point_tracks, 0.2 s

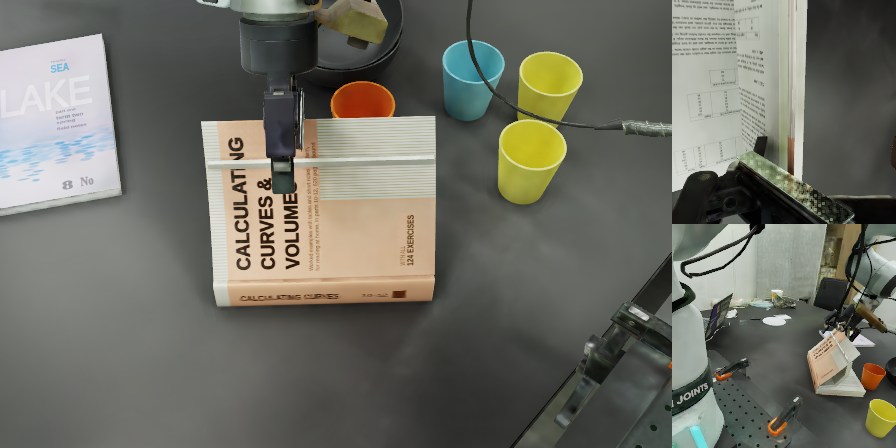R -52 -46 856, 1 92 39, 3 39 -92, 88. Camera 823, 0 -58 -81
0: (280.6, 62.1, 0.809)
1: (286.5, 161.9, 0.906)
2: (283.4, 197.9, 0.806)

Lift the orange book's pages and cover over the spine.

0: (282.7, 65.1, 0.813)
1: (289.2, 164.7, 0.909)
2: (286.3, 200.3, 0.809)
